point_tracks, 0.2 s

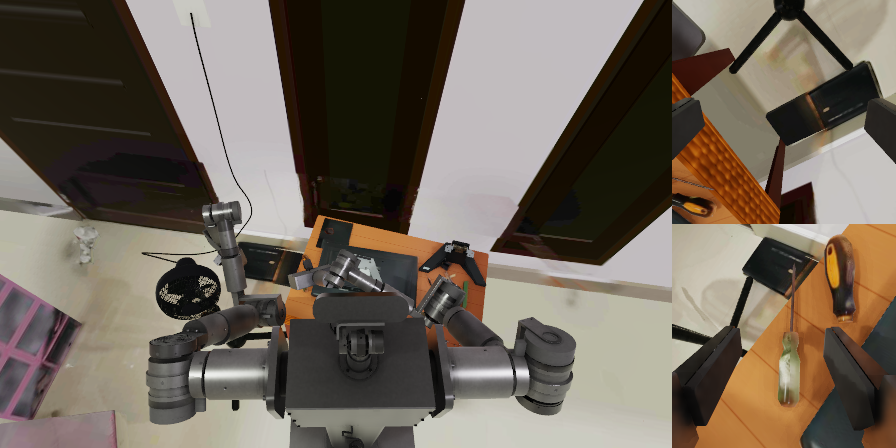R -115 179 1441, -37 5 93, 90 -22 37, 42. L -359 137 1423, 4 55 84, -73 -56 39, 80. Camera 1380, -2 -54 -84
0: (314.5, 276.6, 1.330)
1: (295.4, 276.5, 1.429)
2: (311.7, 272.0, 1.452)
10: (224.7, 245.8, 1.322)
11: (224.9, 254.6, 1.442)
12: (242.9, 271.5, 1.403)

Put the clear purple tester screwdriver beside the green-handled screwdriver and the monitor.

0: (314.6, 276.4, 1.328)
1: (295.4, 276.2, 1.427)
2: (311.7, 271.6, 1.450)
10: (224.6, 245.8, 1.322)
11: (224.8, 254.6, 1.442)
12: (242.8, 271.5, 1.403)
